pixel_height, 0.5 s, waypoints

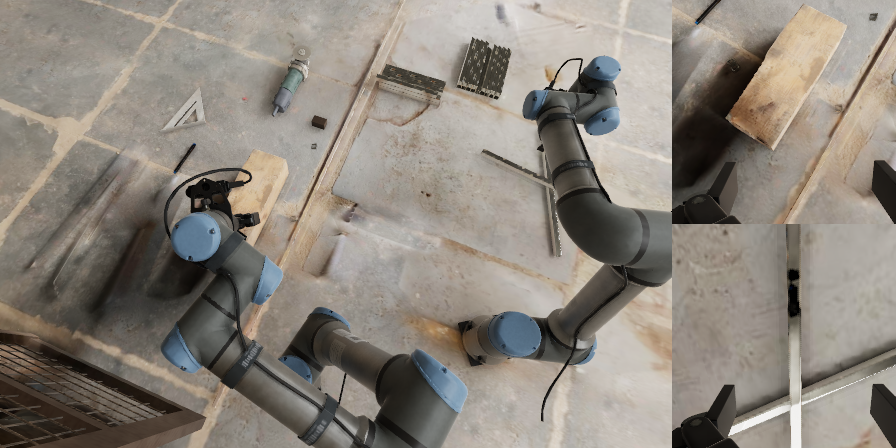R 687 1053 714, 1 100 -2, 53 1 85, 88. L -254 841 341, -9 89 46, 98 0 20, 88. Camera 1269, 0 93 37, 100 0 0

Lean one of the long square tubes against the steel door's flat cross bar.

R544172075468497445500
